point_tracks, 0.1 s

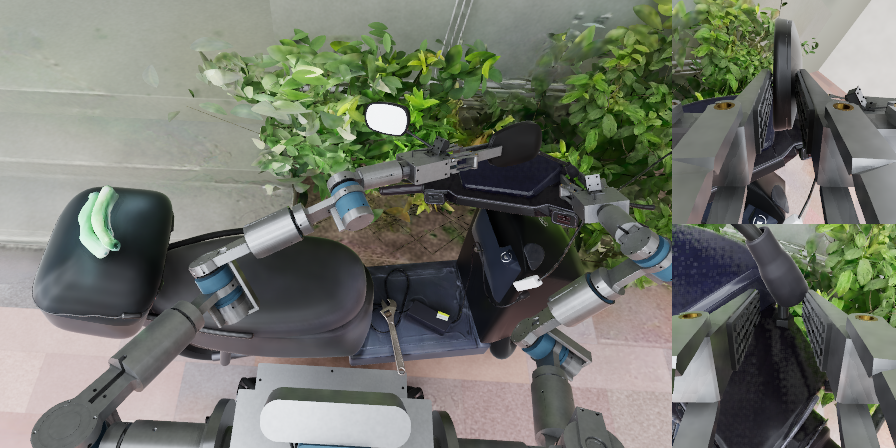R 581 -111 1065, 16 -41 90, 96 -14 -24, 31. L 341 -163 951, 93 -24 30, 37 44 -81, 16. Camera 1984, 2 -46 -89
0: (589.9, 195.9, 0.958)
1: (561.1, 180.5, 1.071)
2: (583.6, 177.2, 1.059)
10: (444.6, 160.4, 0.916)
11: (496.8, 152.4, 0.936)
12: (485.7, 147.4, 0.966)

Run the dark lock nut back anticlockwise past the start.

0: (578.2, 197.4, 0.965)
1: (558.9, 180.0, 1.077)
2: (582.9, 178.3, 1.057)
10: (444.6, 160.5, 0.916)
11: (496.1, 152.2, 0.938)
12: (486.3, 147.7, 0.964)
